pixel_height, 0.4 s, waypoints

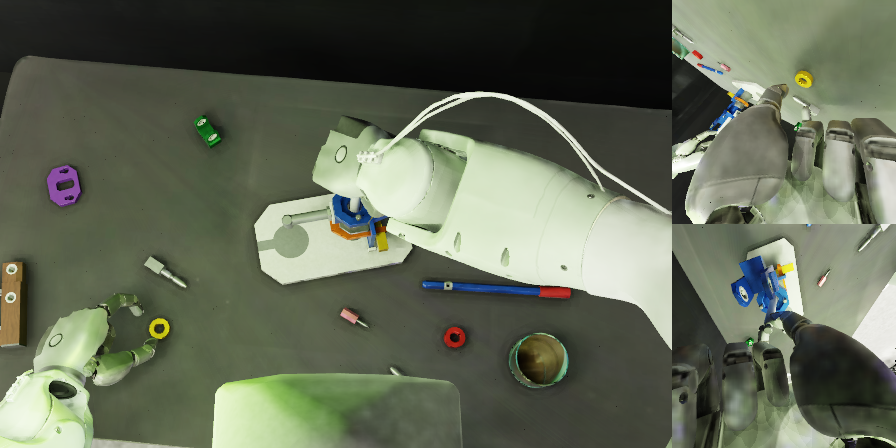R 25 837 299, 17 97 18, 66 2 -75, 10, tips -46 -82 194, -44 -98 194, -29 -73 101, -9 -77 96, 10 -85 87. L -279 1004 141, 45 87 21, -50 5 87, 40, tips -48 72 197, -47 120 196, -23 80 98, -2 81 92, 15 86 84. Camera 1053, 0 96 28, 100 0 0

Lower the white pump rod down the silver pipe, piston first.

R356188211501500498490i500500500m500500500r500500500 L142329050500500500503t500501500i500500500m500500500
